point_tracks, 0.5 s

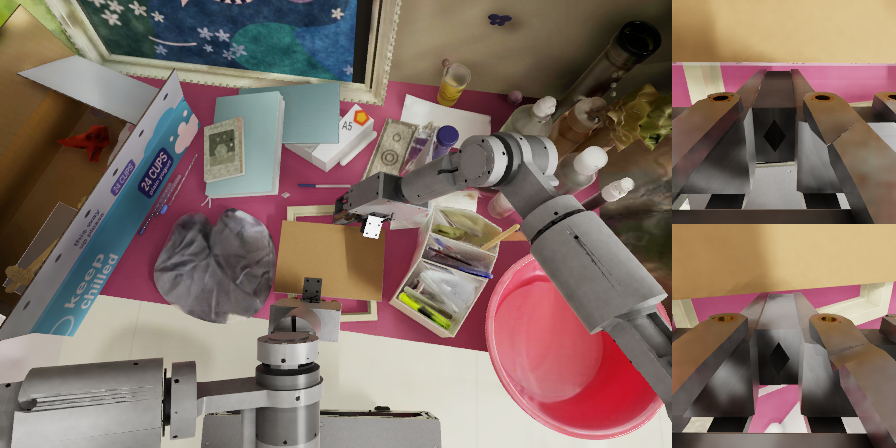R 11 -12 778, -44 17 88, -90 -17 -41, 0. L -34 142 738, 3 8 100, 100 7 -3, 0. Camera 775, -1 -27 -96
0: (375.8, 203.6, 0.672)
1: (346.8, 218.3, 0.782)
2: (337.1, 216.3, 0.774)
10: (310.0, 314.8, 0.619)
11: (322.0, 305.8, 0.738)
12: (310.5, 304.9, 0.739)

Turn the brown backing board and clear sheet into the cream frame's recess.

0: (364.3, 206.2, 0.669)
1: (336.6, 220.6, 0.779)
2: (326.8, 218.0, 0.771)
10: (322.7, 312.7, 0.621)
11: (332.7, 304.3, 0.741)
12: (321.3, 303.4, 0.741)
